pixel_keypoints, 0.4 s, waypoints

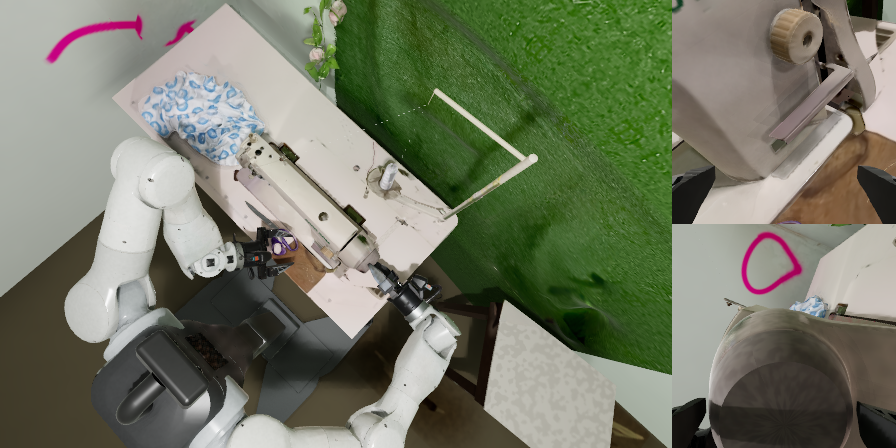R 107 125 966, -67 -72 17, 27 -2 96, 79. L -143 78 1019, 79 -4 62, -1 100 7, 78. Camera 1133, 1 -19 -98

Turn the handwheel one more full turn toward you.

R565610502533567507539560496 L416544500453564501453512500
